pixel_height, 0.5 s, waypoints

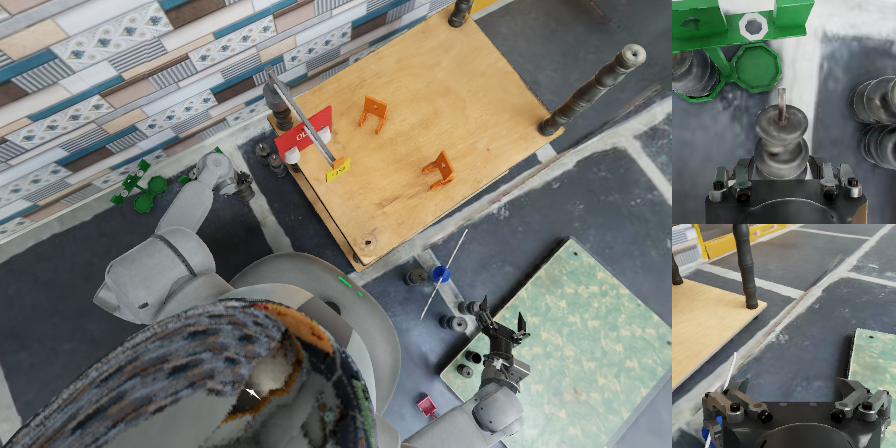R 450 1018 0, 36 57 74, 89 2 -45, 97. L -319 1196 384, -2 99 15, 82 -7 57, 58. Camera 1257, 0 98 21, 100 0 0

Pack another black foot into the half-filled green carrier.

L238188058486481499460
